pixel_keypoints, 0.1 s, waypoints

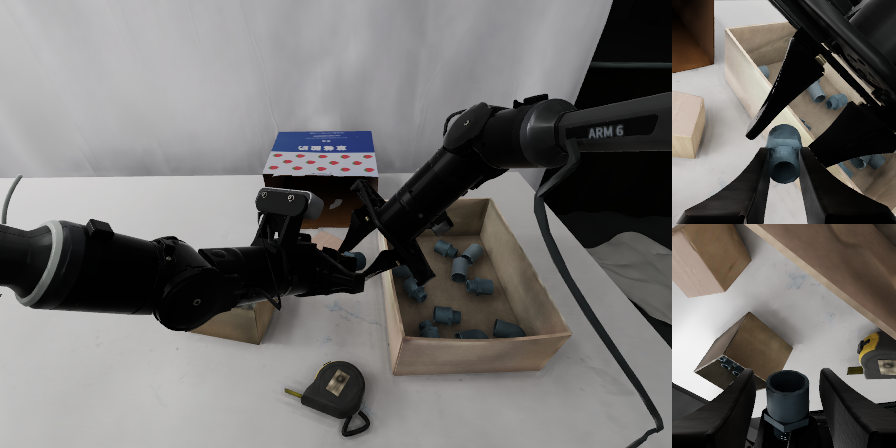R 31 51 488, -59 64 50, 49 77 -41, 43. L 7 53 463, 64 2 77, 76 12 -64, 19. Camera 482, -1 -77 -63

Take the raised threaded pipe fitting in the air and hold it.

R582471501511526502534585497 L417573445498562470487557445
